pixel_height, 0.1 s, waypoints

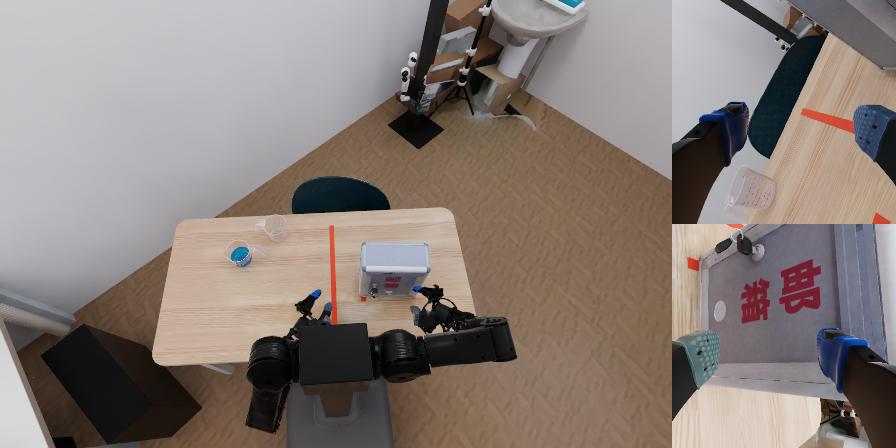R 220 1105 324, -62 48 62, 3 -78 63, 65. L -69 1156 339, 51 6 86, 42 85 -30, 70. Camera 1320, -2 88 47, 100 2 0

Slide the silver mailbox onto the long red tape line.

R422298208506502496499 L327296173504502505499
